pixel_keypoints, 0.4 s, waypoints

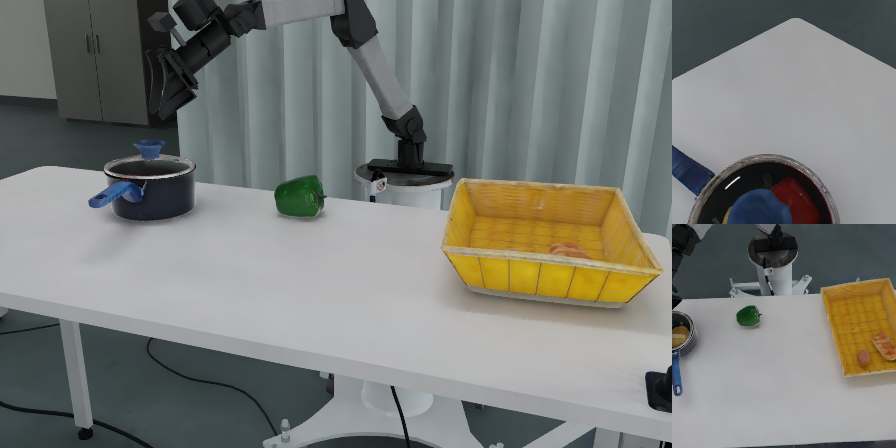R -345 -221 1353, -73 66 -19, -47 -27 84, 74. Camera 441, 0 -94 -34

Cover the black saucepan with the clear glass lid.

R391260502354325505339314504
